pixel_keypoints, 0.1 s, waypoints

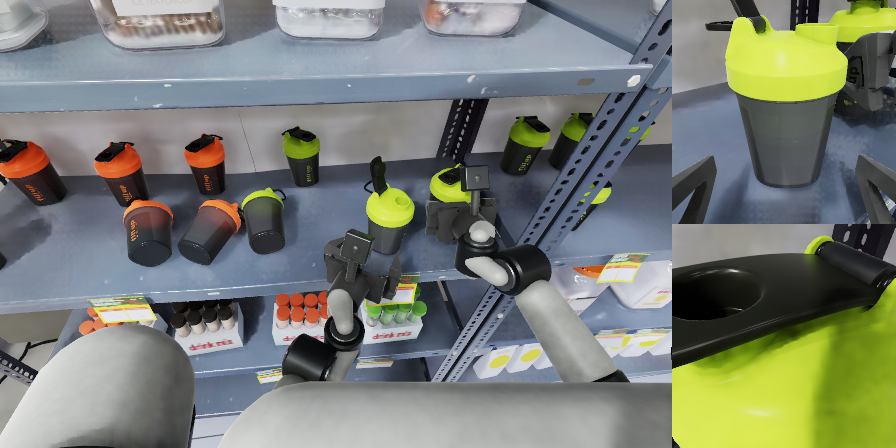R 229 -40 677, -8 -45 89, 100 -7 6, 79. L 71 43 615, 45 -60 66, 89 33 -31, 89. Base. Camera 532, 1 -70 -72

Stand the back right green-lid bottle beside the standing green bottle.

R637519504591478503631475504 L510606502567552500510518502 B500500500
